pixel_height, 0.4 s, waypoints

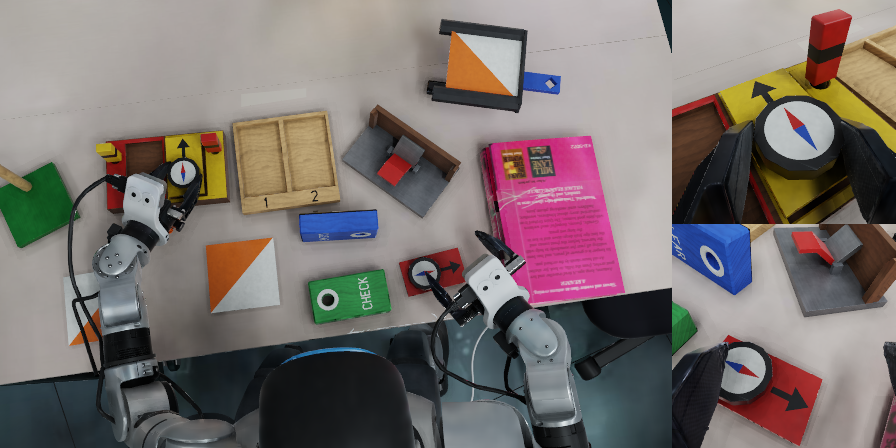R 163 857 151, -50 46 73, 78 -12 61, 83. L -221 879 279, 38 32 87, 92 -1 -39, 46. Camera 921, 0 97 23, 100 0 0

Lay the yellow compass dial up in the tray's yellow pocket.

R455257064 L187176033499501500486
